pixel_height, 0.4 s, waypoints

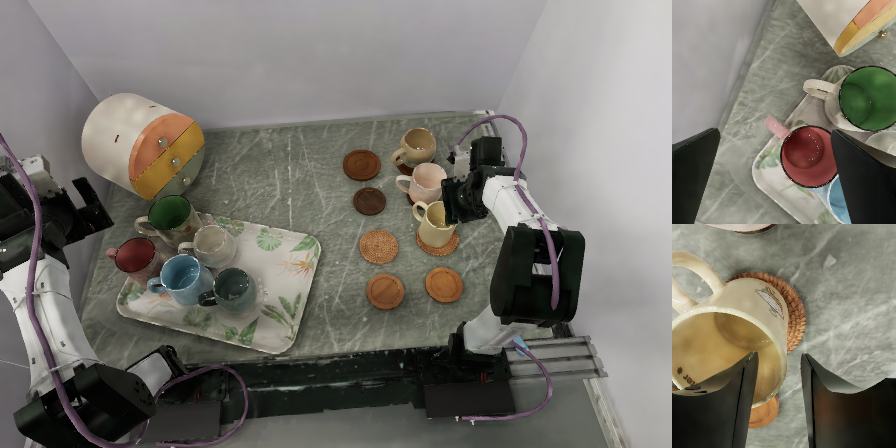R 277 820 490, -7 91 41, 99 1 15, 34. L -522 651 389, -35 59 73, 90 0 43, 91. Camera 909, -2 87 50, 100 2 0

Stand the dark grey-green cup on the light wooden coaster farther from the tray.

R462204156503488498499 L078221258500500500501
